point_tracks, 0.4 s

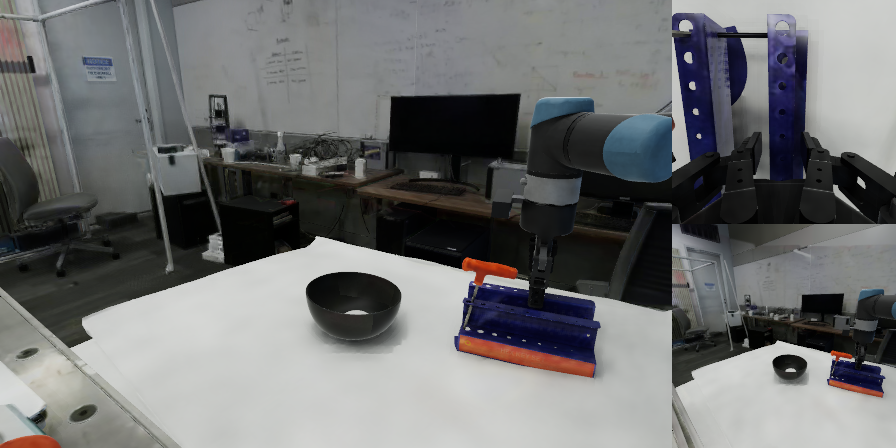R 329 110 677, 2 95 31, 43 -29 86, 35. Camera 405, -2 -95 -31
0: (546.4, 221.1, 0.640)
1: (536.2, 298.4, 0.653)
2: (536.6, 284.0, 0.701)

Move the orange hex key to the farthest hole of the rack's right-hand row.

0: (545.7, 180.4, 0.625)
1: (535.5, 260.3, 0.638)
2: (535.7, 248.2, 0.686)
